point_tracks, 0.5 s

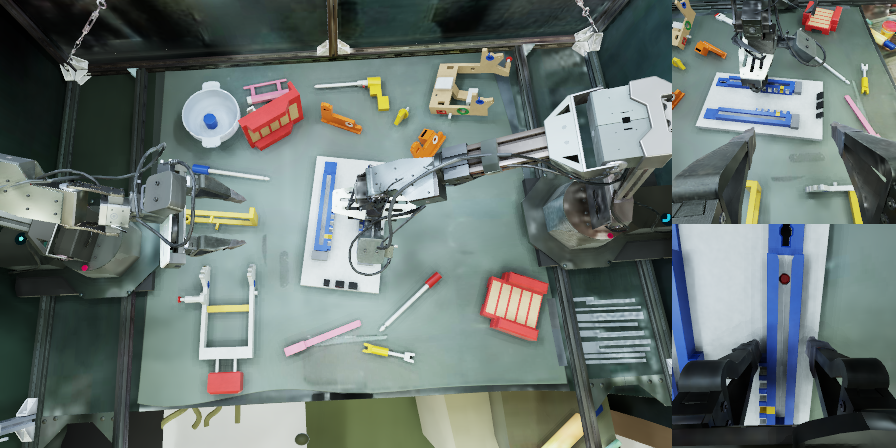R 71 -25 869, 2 20 98, 100 6 -4, 37. L -150 -5 657, 86 8 50, 7 96 -27, 62. Camera 861, -1 -26 -97
0: (374.8, 196.0, 0.751)
1: (356.9, 210.7, 0.870)
2: (385.0, 212.5, 0.868)
10: (155.0, 213.9, 0.597)
11: (238.8, 247.1, 0.646)
12: (238.4, 195.9, 0.668)

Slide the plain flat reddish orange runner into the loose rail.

0: (375.5, 192.7, 0.751)
1: (357.0, 207.4, 0.870)
2: (385.6, 209.8, 0.868)
10: (155.0, 213.9, 0.597)
11: (238.9, 247.2, 0.645)
12: (238.4, 195.8, 0.668)
